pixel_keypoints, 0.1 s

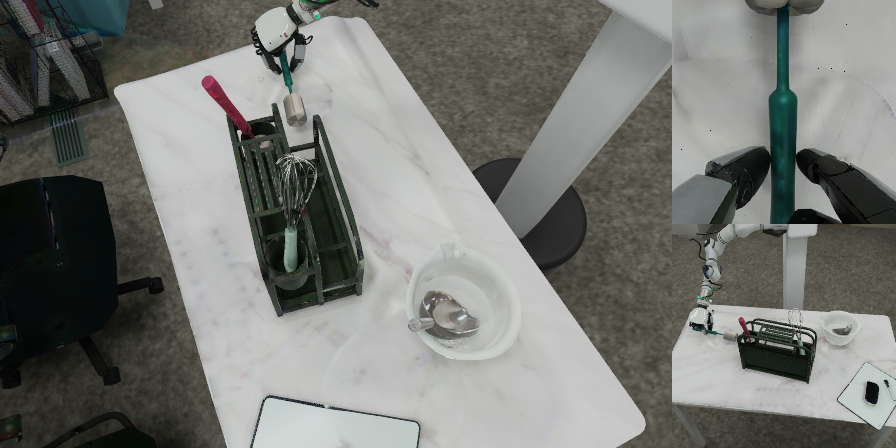R -128 -391 1195, 2 52 85, -98 19 -10, 18, tips 20 66 164, 18 109 171, 2 86 100, -18 84 90, -36 85 87. Camera 941, 0 -45 -89

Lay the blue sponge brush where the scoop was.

R446224521454282519447284520t500500500i500500500
